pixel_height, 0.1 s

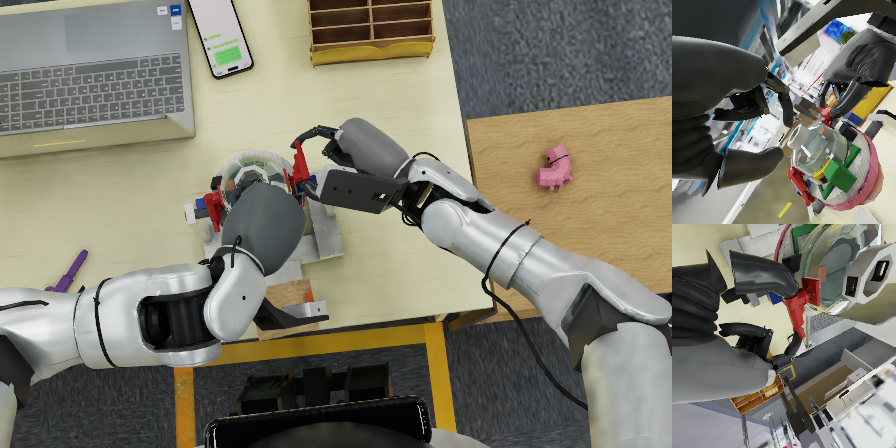R -41 1007 285, -90 42 -11, -12 -1 99, 41, tips 69 90 122, 71 135 146, 46 91 76, 21 106 83, 1 113 79. L -92 948 199, -38 77 51, -66 16 -73, 28, tips 59 -108 101, 56 -136 124, 32 -104 59, 13 -114 66, -8 -116 61. Camera 1233, 0 98 20, 100 0 0

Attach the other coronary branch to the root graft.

R304167226500500500459t500500500i500499500m500500500 L261220285500500500503t500499499i500501500
